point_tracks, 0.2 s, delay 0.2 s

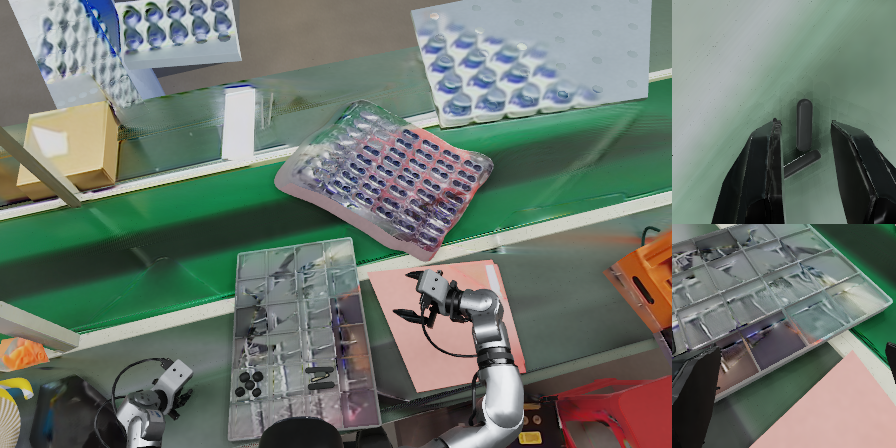R 146 149 958, -80 -5 60, 37 -83 42, 80. L -357 396 1046, 22 17 96, 81 52 -28, 23. Camera 1138, -1 -45 -90
0: (457.9, 302.5, 0.886)
1: (396.8, 314.8, 0.937)
2: (411.1, 273.2, 0.979)
10: (152.4, 403.9, 0.931)
11: (190.3, 398.6, 1.040)
12: (177.3, 387.3, 1.052)

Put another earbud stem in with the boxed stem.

0: (457.9, 302.5, 0.886)
1: (396.9, 314.8, 0.938)
2: (411.2, 273.2, 0.979)
10: (156.9, 405.3, 0.950)
11: (190.3, 397.0, 1.062)
12: (184.3, 391.7, 1.068)
